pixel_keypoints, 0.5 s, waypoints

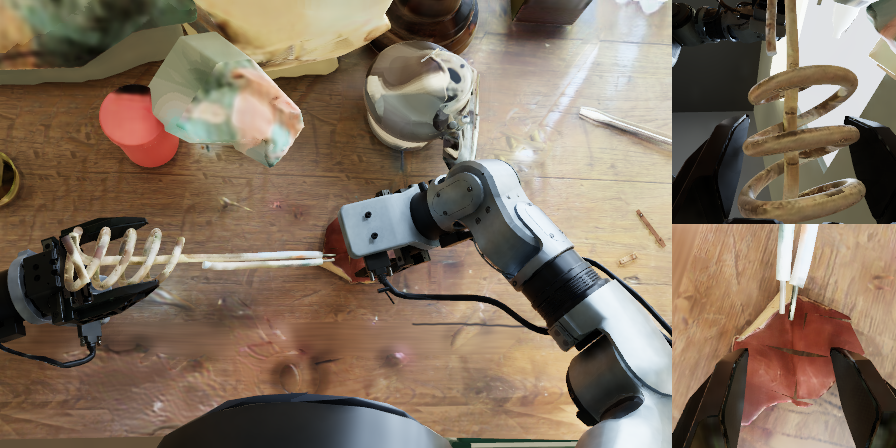R 23 27 688, -62 33 71, -26 -94 21, 45. L -174 26 565, 95 -31 -2, -29 -89 35, 55. Camera 689, 6 -21 -98

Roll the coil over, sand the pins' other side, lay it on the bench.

R599484504526581502511503502 L188610500308498502322604505
